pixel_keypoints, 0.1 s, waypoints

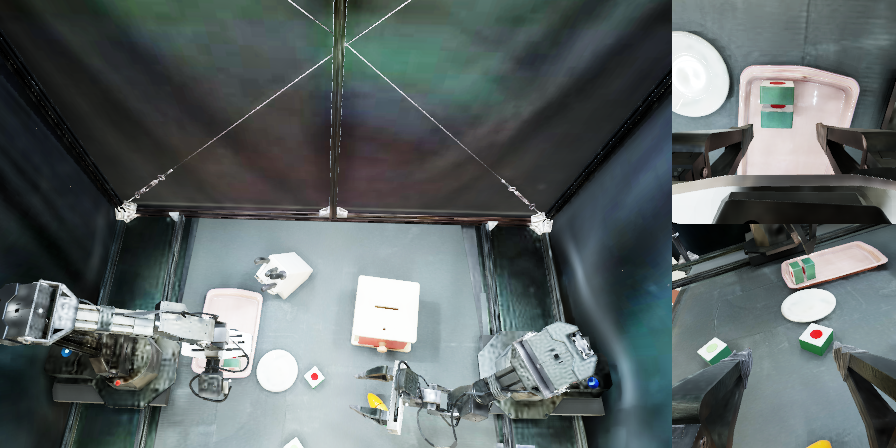R 47 377 1102, -97 -5 25, 19 -78 60, 59. L -262 298 1173, -3 43 90, -100 1 -4, 59. Camera 1261, 2 -44 -90

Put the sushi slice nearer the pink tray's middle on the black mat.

R575762501519777500525725501 L384667498376684498409685497
